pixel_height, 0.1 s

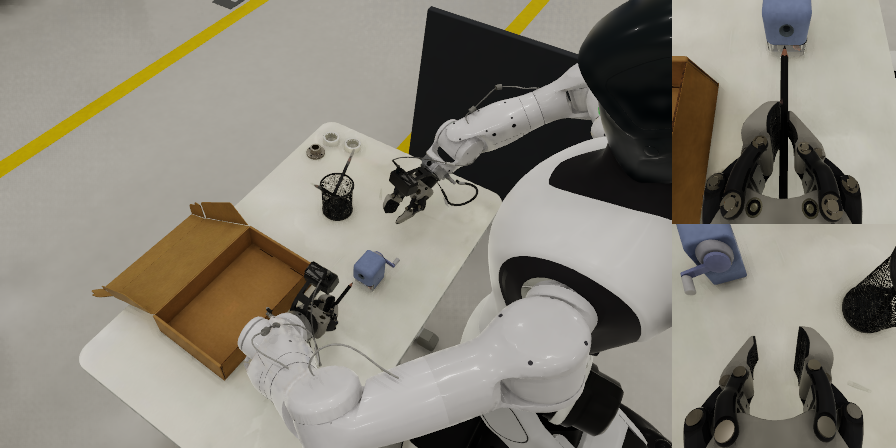R 141 1052 902, -63 64 -44, -58 -2 81, 39. L -12 1062 638, 49 56 67, 81 -1 -58, 6. Camera 1126, 0 77 64, 100 0 0

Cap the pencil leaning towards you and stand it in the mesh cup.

R396209073499508501499 L333307065500500500494
